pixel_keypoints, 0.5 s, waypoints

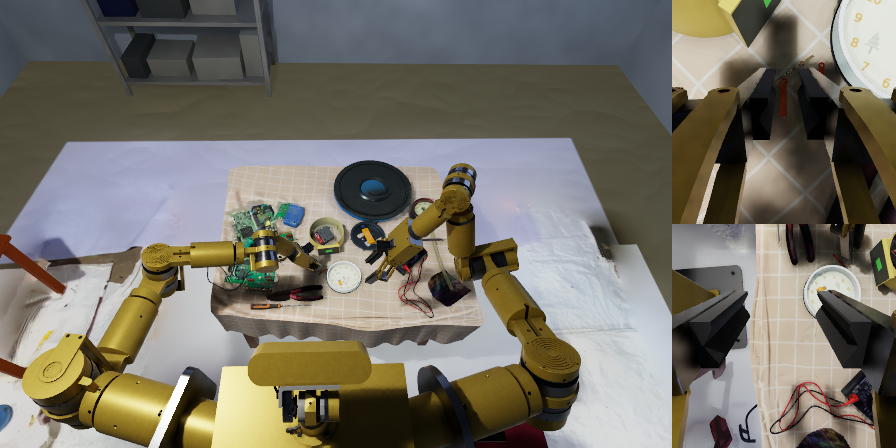R 98 134 1101, -43 51 75, 5 -82 58, 50. L -71 145 1380, 34 29 90, 67 60 -45, 17. Camera 1248, 2 -57 -82

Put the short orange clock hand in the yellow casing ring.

R556541500534588498534552502 L465551497483569495474556499
